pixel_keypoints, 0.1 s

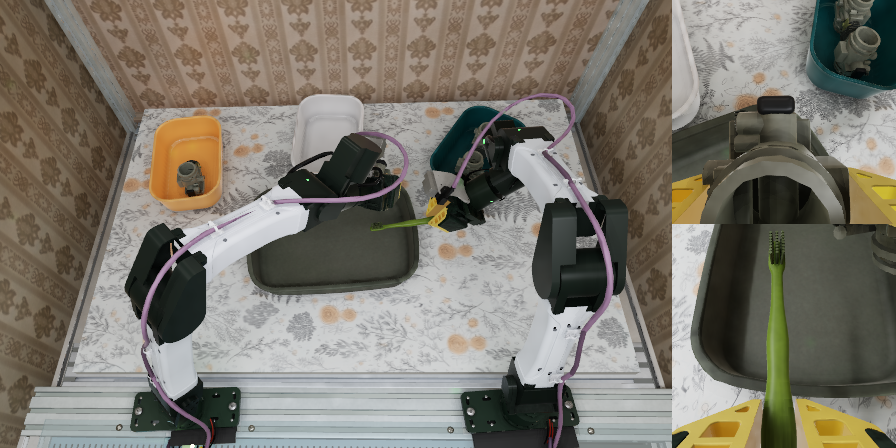R 190 -11 942, -70 44 56, -11 -84 53, 16. L 76 -80 938, 45 -20 87, 89 22 -41, 59. Camera 956, -5 -50 -86

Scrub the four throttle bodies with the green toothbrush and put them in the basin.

R633453510582508506580496498 L501455444534468467515466448
